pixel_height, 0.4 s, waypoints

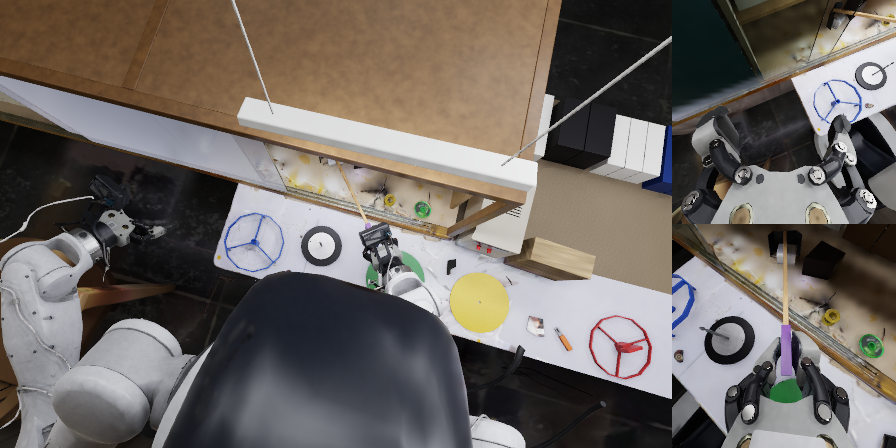R 91 949 147, -34 53 78, 92 0 40, 13. L -414 813 185, 48 60 64, 79 2 -61, 120. Camera 1027, 0 98 18, 100 0 0

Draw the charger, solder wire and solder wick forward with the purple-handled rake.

R382257076500494500487
